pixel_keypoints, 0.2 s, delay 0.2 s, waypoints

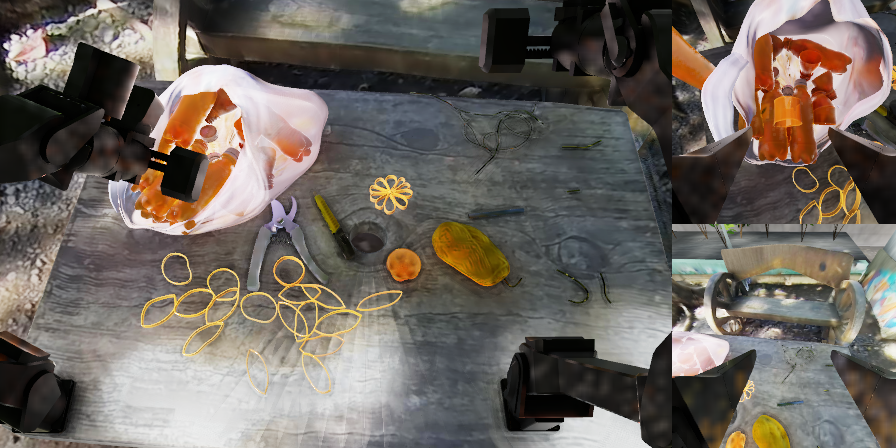R 242 -213 610, -1 -37 93, 100 -1 1, 86. L -239 -80 733, 19 1 98, 94 30 -18, 86. Camera 718, 0 -50 -87

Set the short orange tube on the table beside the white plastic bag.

L293402557366430551314405544
